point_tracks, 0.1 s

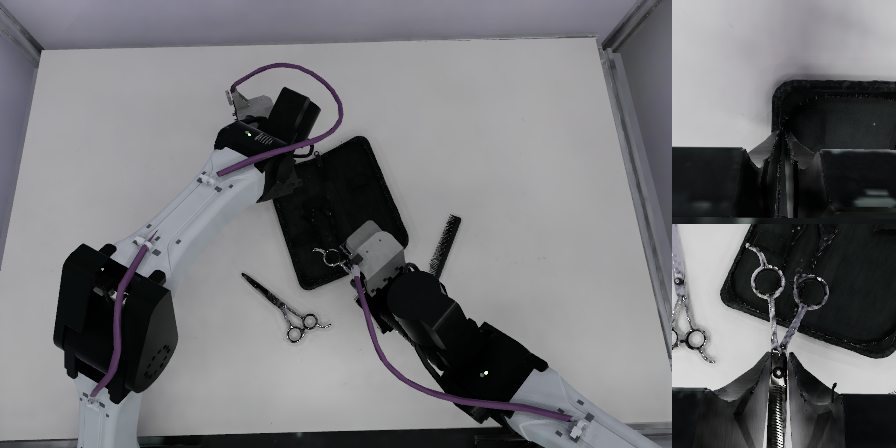R 43 85 666, -54 -40 74, 75 -64 20, 12. L -111 -65 792, -19 -11 98, 94 -31 15, 2. Camera 761, 0 -29 -96
0: (420.0, 328.6, 0.578)
1: (357.1, 288.9, 0.663)
2: (372.8, 274.7, 0.669)
10: (277.1, 188.9, 0.675)
11: (279.0, 184.9, 0.794)
12: (266.8, 188.7, 0.790)

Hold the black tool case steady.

0: (419.9, 328.7, 0.578)
1: (360.0, 286.3, 0.664)
2: (369.9, 277.3, 0.668)
10: (275.1, 203.3, 0.641)
11: (270.2, 194.5, 0.758)
12: (259.8, 200.5, 0.754)
